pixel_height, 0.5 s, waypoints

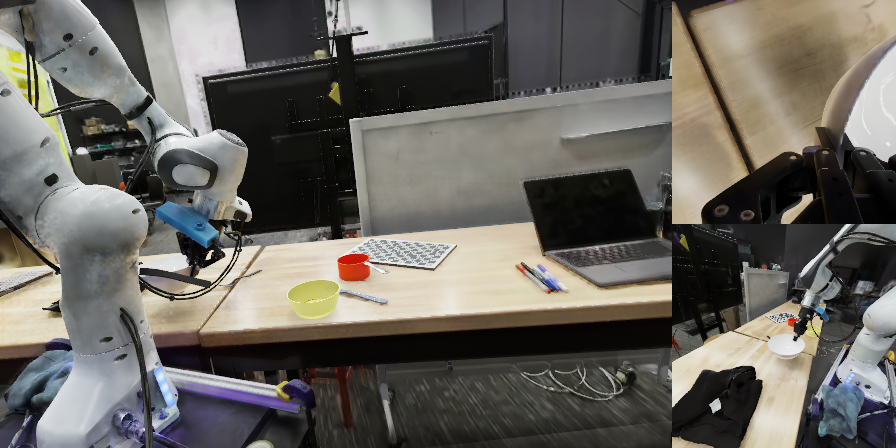R -384 299 875, -48 86 15, -80 -51 33, 9. Camera 395, -3 25 97, 99 12 0

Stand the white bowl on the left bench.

R188281074504494499491
